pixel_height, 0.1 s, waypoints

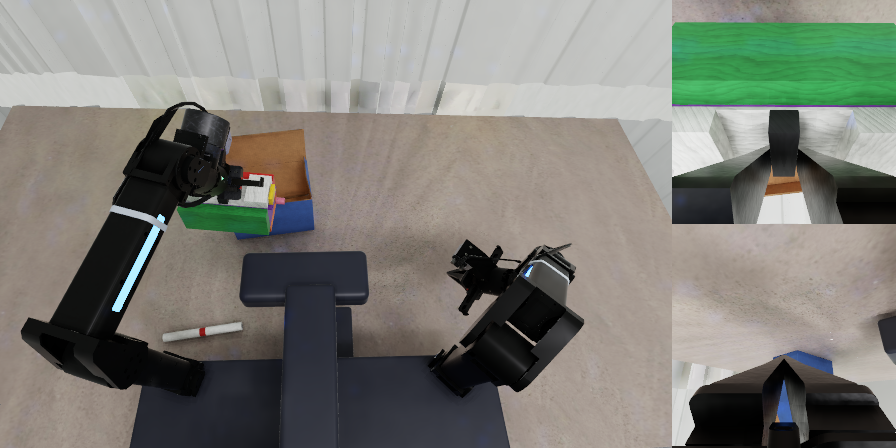R 267 811 327, -56 71 42, -60 -1 -80, 0. L -209 625 436, -1 87 49, -100 -4 6, 18. Camera 945, 1 87 49, 100 -1 0

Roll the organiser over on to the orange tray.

R452275134500500500500 L230170340508497500482
